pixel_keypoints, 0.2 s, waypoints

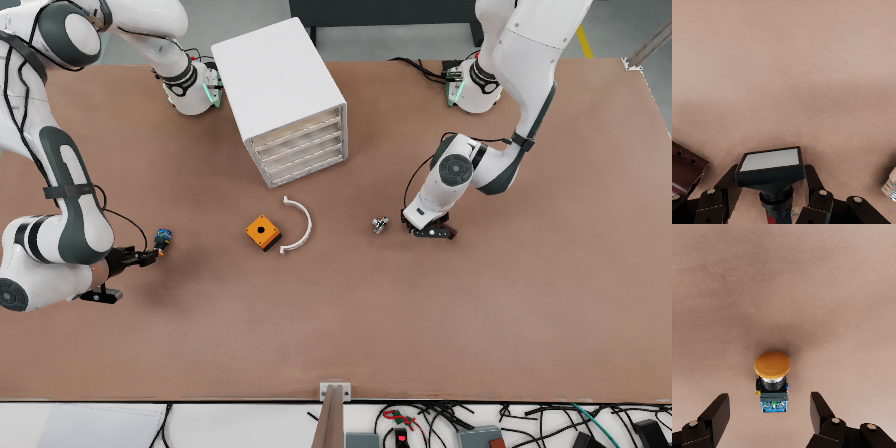R -561 80 890, 7 -12 99, -99 -12 6, 69. L 259 2 966, 2 34 94, -100 -6 4, 55. Camera 933, -2 -34 -94

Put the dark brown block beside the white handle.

R277556500325544500294538500 L591477499571498499592500499
